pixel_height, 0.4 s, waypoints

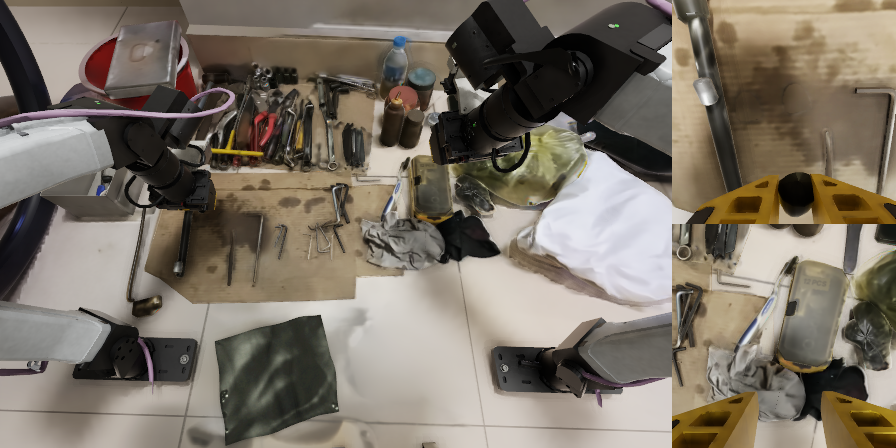R 179 386 327, -7 91 41, 99 0 17, 31. L -266 513 307, -1 99 16, 100 1 0, 15. Camera 617, -1 89 46, 100 1 0

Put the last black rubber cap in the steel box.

R454150231500500500499 L118156162503501521498
